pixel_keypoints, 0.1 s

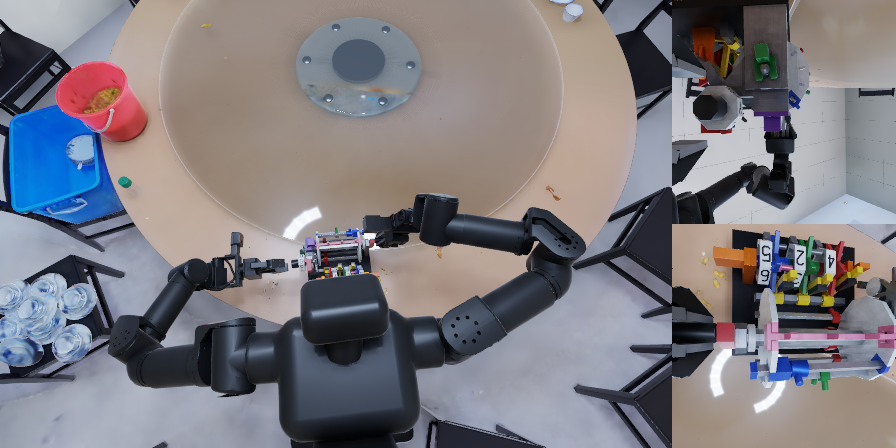R 146 53 1116, -33 34 88, -9 -94 33, 17. L -168 132 1098, 99 -12 2, -2 -33 -95, 55. Camera 1258, -2 -33 -94

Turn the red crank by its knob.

R563504501546528504544518499 L410568500446557496450565504
